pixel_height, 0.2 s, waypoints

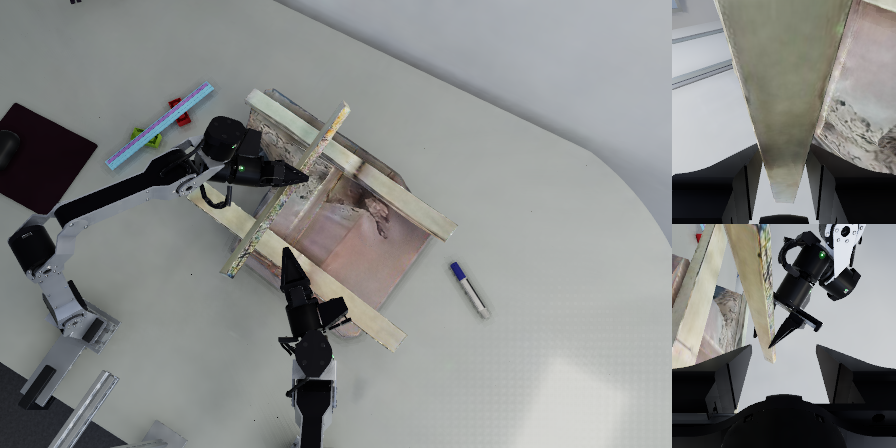R -89 1004 256, -28 -1 96, 0 -100 -1, 68. L -78 1042 424, 85 53 7, -52 79 32, 37. Camera 1290, -1 95 30, 100 1 0

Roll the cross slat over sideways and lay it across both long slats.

R289259287500500500499 L296177258490500483485
